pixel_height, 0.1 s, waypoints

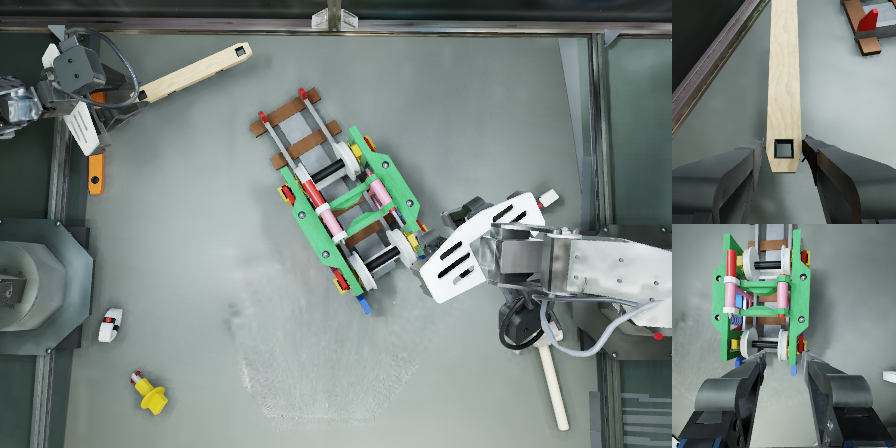R 124 641 75, -30 93 21, 83 14 55, 33. L -294 779 293, 64 68 36, 42 8 -91, 25. Camera 845, 1 99 13, 100 -1 0

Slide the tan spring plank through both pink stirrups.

R433229204500500500501 L137124095504493499475
